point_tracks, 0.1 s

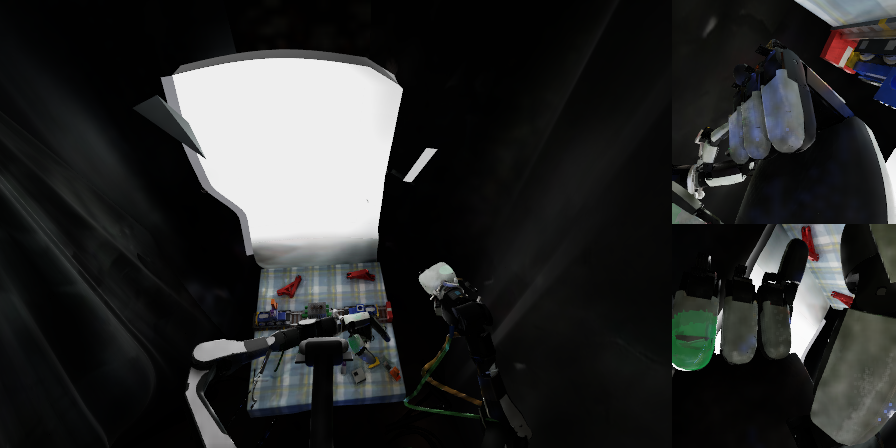R 299 229 1014, -31 66 69, 20 75 -63, 30, tips 53 106 65, 60 52 70, 27 85 -6, 44 78 -15, 57 75 -29. L 134 391 1066, 84 33 -44, 54 -37 76, 80, tips 33 -126 75, 38 -21 84, 19 -77 4, 34 -75 -9, 48 -74 -22. Camera 1183, -3 -64 -77
0: (458.6, 278.9, 0.932)
1: (433.0, 293.5, 1.030)
2: (439.5, 308.6, 0.998)
3: (0.053, 0.106, 0.065)
4: (0.060, 0.052, 0.070)
5: (0.027, 0.085, -0.006)
6: (0.044, 0.078, -0.015)
7: (0.057, 0.075, -0.029)
10: (346.1, 330.8, 1.119)
11: (385.5, 338.8, 1.104)
12: (371.3, 359.4, 1.028)
13: (0.033, -0.126, 0.075)
14: (0.038, -0.021, 0.084)
15: (0.019, -0.077, 0.004)
16: (0.034, -0.075, -0.009)
17: (0.048, -0.074, -0.022)

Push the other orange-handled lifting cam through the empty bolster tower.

0: (458.6, 278.9, 0.932)
1: (432.6, 292.7, 1.032)
2: (439.9, 309.6, 0.997)
3: (0.053, 0.105, 0.065)
10: (350.4, 327.5, 1.118)
11: (388.6, 340.3, 1.093)
12: (372.3, 360.1, 1.033)
13: (0.034, -0.125, 0.075)
14: (0.039, -0.022, 0.084)
